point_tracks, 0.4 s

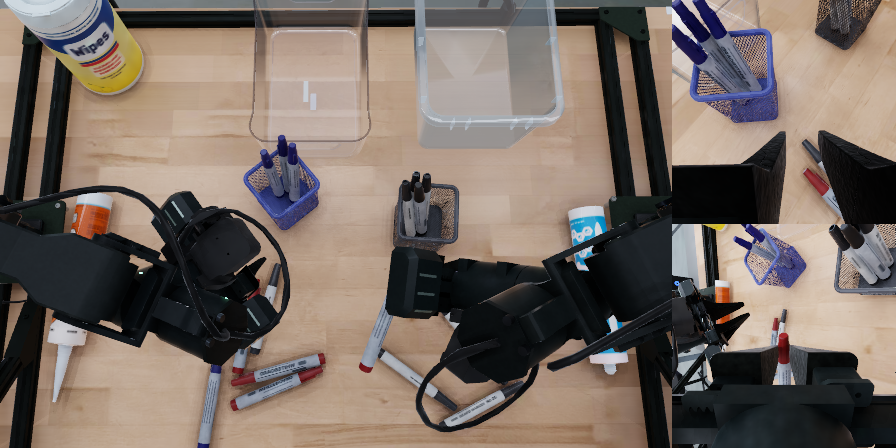R 78 61 574, -64 -2 77, 76 15 64, 11. L -106 38 660, 47 -20 86, 60 79 -14, 22. Camera 773, 0 -22 -98
0: (504.9, 292.7, 0.482)
1: (397.5, 278.3, 0.564)
2: (416.8, 280.6, 0.584)
10: (182.2, 283.0, 0.557)
11: (261.2, 268.2, 0.657)
12: (241.9, 241.2, 0.663)

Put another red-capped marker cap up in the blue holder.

0: (430.5, 228.8, 0.465)
1: (332.9, 200.2, 0.543)
2: (347.2, 195.2, 0.555)
10: (191.5, 343.3, 0.558)
11: (246.1, 345.0, 0.671)
12: (234.6, 313.8, 0.678)
